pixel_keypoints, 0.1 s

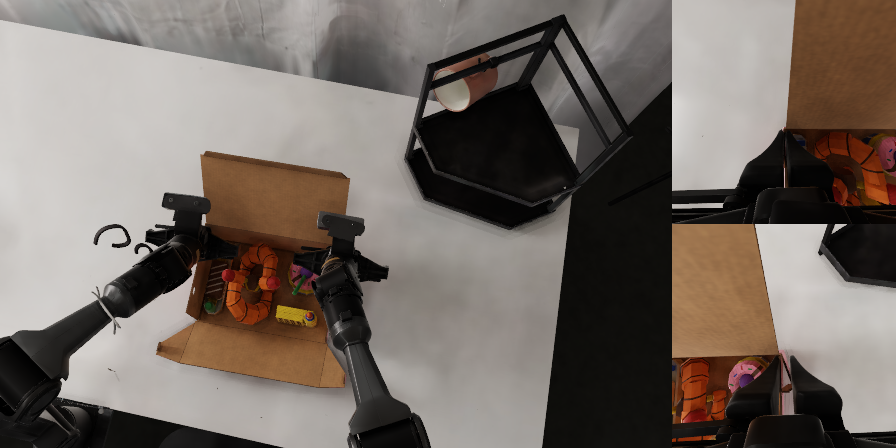R 13 58 1207, 6 -16 98, 99 16 -3, 14. L -243 16 1218, 9 -23 97, 99 16 -5, 5. Camera 1272, 0 -28 -96

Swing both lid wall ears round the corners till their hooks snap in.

R501569499498546499512550499 L350539500375514500365511500
